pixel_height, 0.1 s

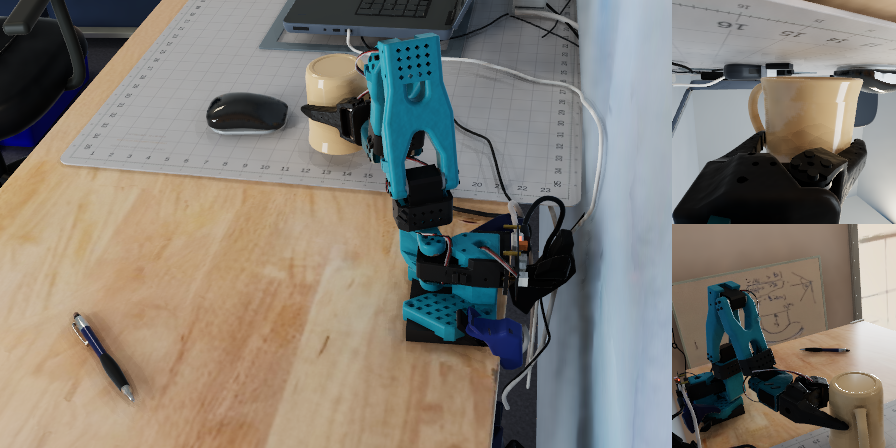R -14 522 873, -21 15 97, -98 1 -21, 73. Camera 596, -4 63 77, 100 7 0

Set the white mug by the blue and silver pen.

R355094077500500500459
